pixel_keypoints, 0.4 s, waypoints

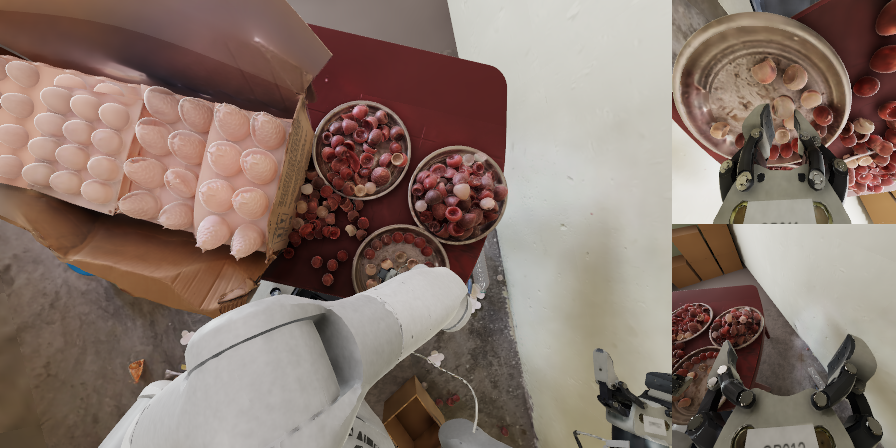R 501 222 415, 28 -92 26, 95 30 3, 126. L 136 146 661, -12 9 99, -85 -53 -6, 27. Camera 704, 0 4 -100

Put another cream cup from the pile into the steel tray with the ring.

L568590515541572511560590513
